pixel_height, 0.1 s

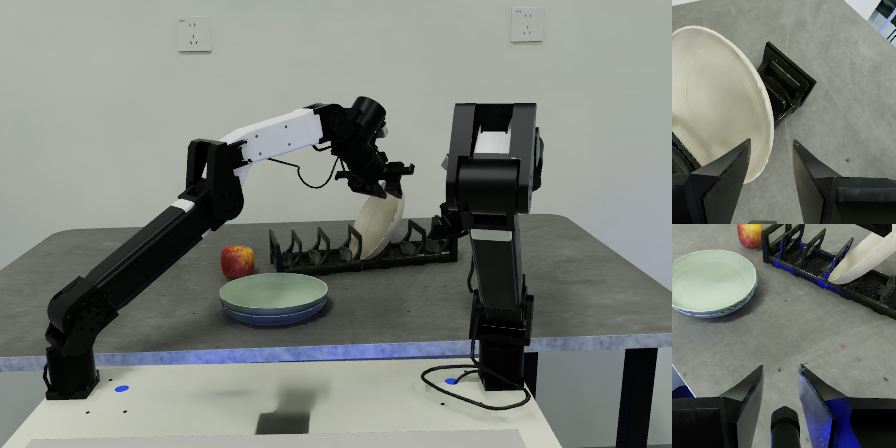R 167 309 1045, -58 62 53, 68 1 73, 25. L 103 295 1276, 48 67 56, 82 -13 -55, 33. Camera 467, -1 27 96, 100 3 0

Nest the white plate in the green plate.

R441233158500500500501 L391197167499498500501
